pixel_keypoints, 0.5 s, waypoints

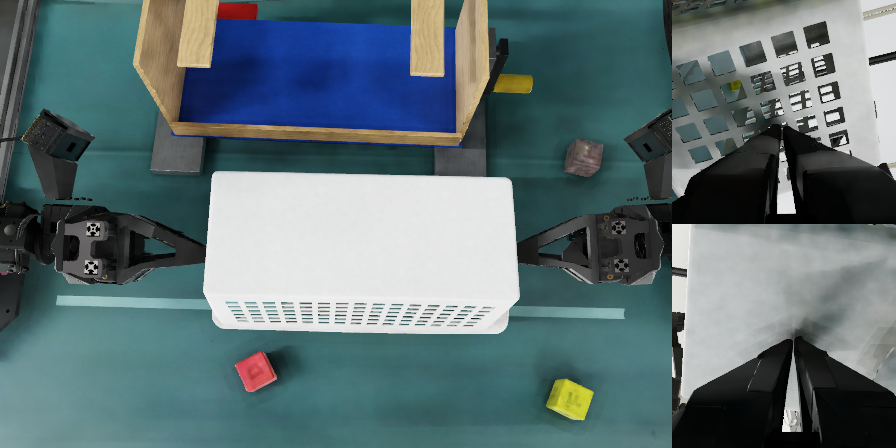R 170 26 565, -99 6 15, 16 5 99, 0. L -127 25 557, 100 5 3, 3 -2 -100, 0. Camera 690, -1 -29 -96

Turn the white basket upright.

R795548509666539480660536481 L230519511354528499360525499
